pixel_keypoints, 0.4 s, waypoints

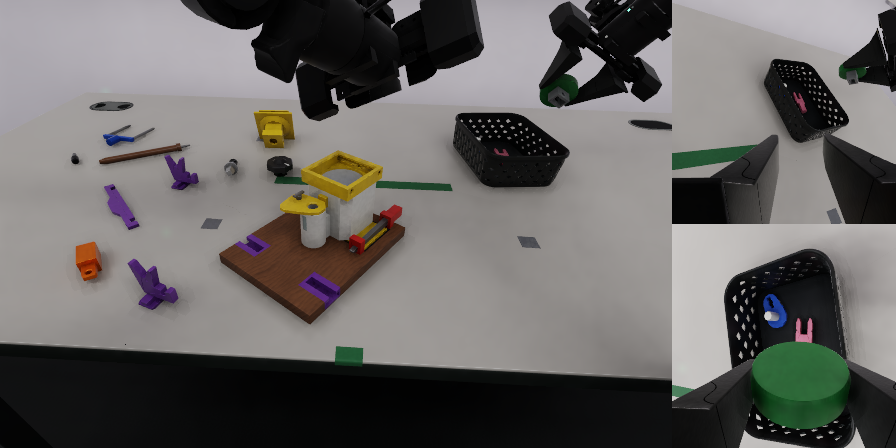R 355 -212 576, -43 45 78, 87 43 23, 52. L 82 -163 410, 57 -8 82, 80 -15 -58, 30. Camera 301, 2 -80 -60

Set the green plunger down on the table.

R790192459690271455715314441 L513234503588274507551297500
